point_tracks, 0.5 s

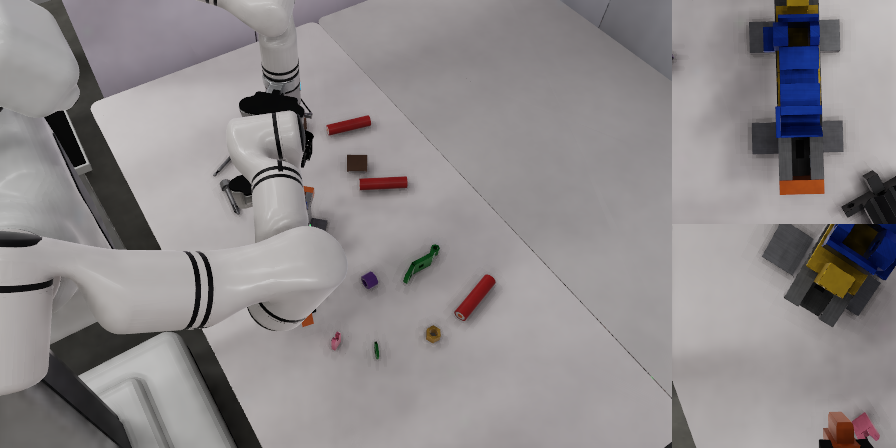R -50 133 928, 8 73 68, 94 -28 18, 19. L -85 -122 1082, 1 58 81, -97 -20 15, 43. Camera 935, 0 -57 -82
0: (294.2, 255.3, 0.846)
1: (292.5, 311.6, 0.924)
2: (316.0, 304.1, 0.931)
10: (285.0, 109.8, 0.984)
11: (273.9, 154.7, 1.087)
12: (306.3, 160.9, 1.077)

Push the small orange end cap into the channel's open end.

0: (269.8, 263.9, 0.876)
1: (272.5, 316.9, 0.954)
2: (288.0, 313.0, 0.958)
10: (285.0, 109.8, 0.984)
11: (274.1, 154.8, 1.087)
12: (306.1, 160.9, 1.077)
